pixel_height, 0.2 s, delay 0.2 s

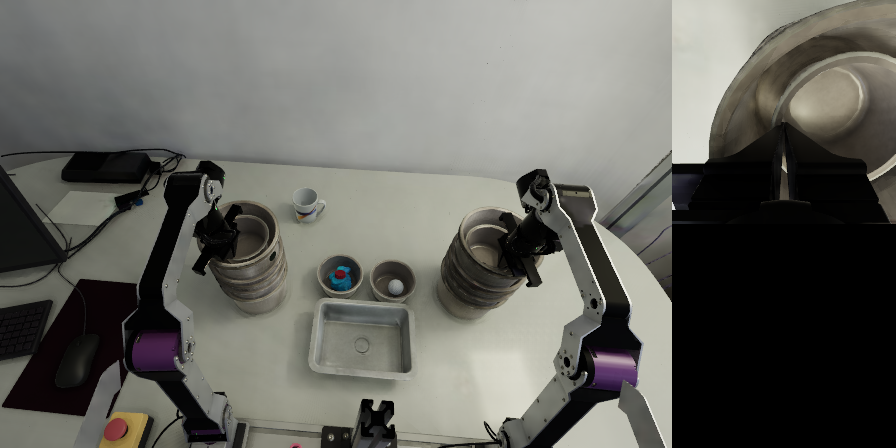R 377 645 397, -1 100 8, -7 -8 99, 2. L -236 647 424, 4 99 11, -33 11 -94, 4. Camera 885, 1 78 62, 100 -1 0

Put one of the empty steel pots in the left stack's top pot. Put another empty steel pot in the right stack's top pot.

R502266240501500500498 L232256237500501500496
